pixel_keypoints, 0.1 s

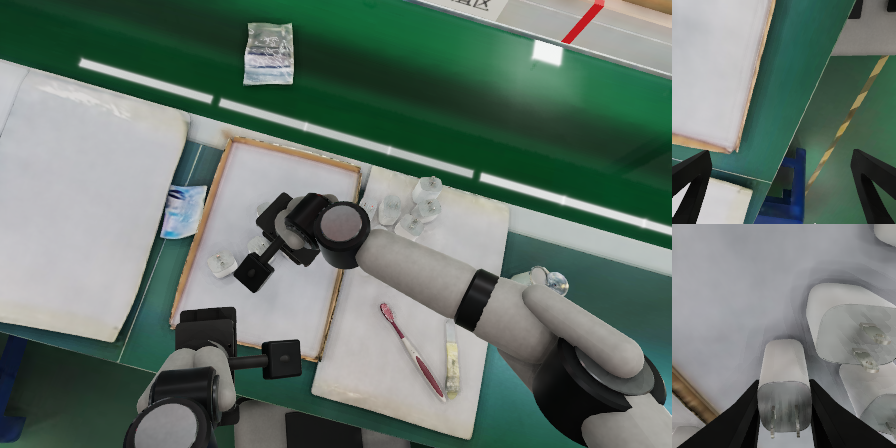R -69 32 756, -10 29 95, -76 -64 11, 30. L -159 187 606, -11 28 95, 9 96 -27, 89. Camera 796, 11 -28 -96

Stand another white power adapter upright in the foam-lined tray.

R460496502473545501444509502
